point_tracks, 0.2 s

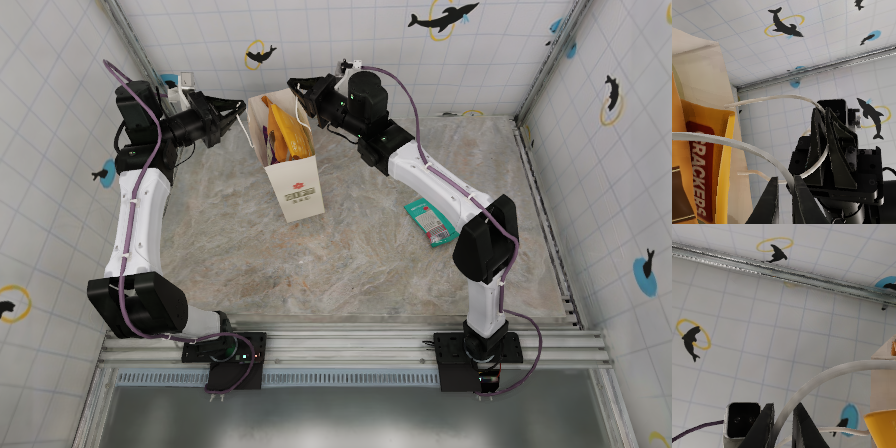R -85 -286 758, -80 -54 28, 12 32 94, 7. L -195 -237 747, 78 -48 40, 25 -34 -91, 7. Camera 943, -3 -49 -87
0: (341.1, 111.1, 0.724)
1: (292.8, 80.1, 0.745)
2: (295.8, 89.1, 0.771)
10: (182.9, 129.0, 0.699)
11: (239.4, 102.4, 0.735)
12: (239.2, 110.7, 0.759)

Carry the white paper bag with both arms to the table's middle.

0: (363.4, 112.0, 0.731)
1: (312.6, 86.8, 0.756)
2: (314.3, 93.4, 0.774)
10: (208.8, 138.9, 0.699)
11: (261.6, 111.3, 0.743)
12: (260.9, 117.8, 0.761)
